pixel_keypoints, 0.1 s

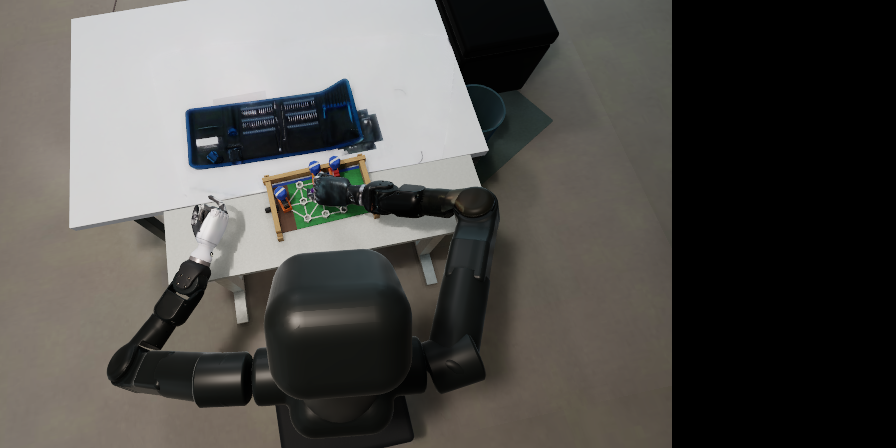R -44 -102 1138, -29 -13 95, -94 22 -25, 53, tips -34 80 169, -36 151 179, -33 94 115, -52 95 113, -70 99 108. L -356 -57 1072, -50 -74 45, 83 -56 0, 35, tips 3 88 165, 5 145 178, 14 99 112, 32 102 111, 50 107 111. Camera 1151, -1 -31 -95

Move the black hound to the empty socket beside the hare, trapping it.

R497447478500439482471448480t500501500i500500500l500500500 L385519500378459500359478500t500501500i500499500
